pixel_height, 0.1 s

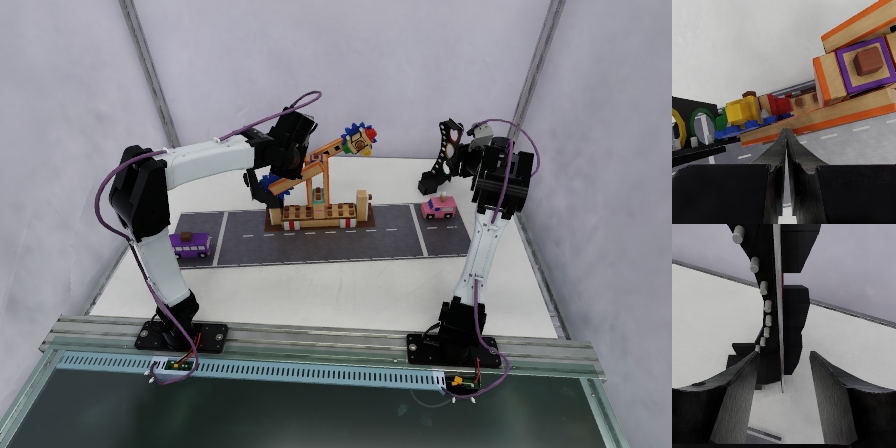R 357 689 1008, -32 11 94, 95 0 32, 46. L -124 608 843, 4 57 82, 96 21 -19, 0. Camera 819, -1 69 73, 100 1 0

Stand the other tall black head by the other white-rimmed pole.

R455159130500500500499 L291172205498502501500
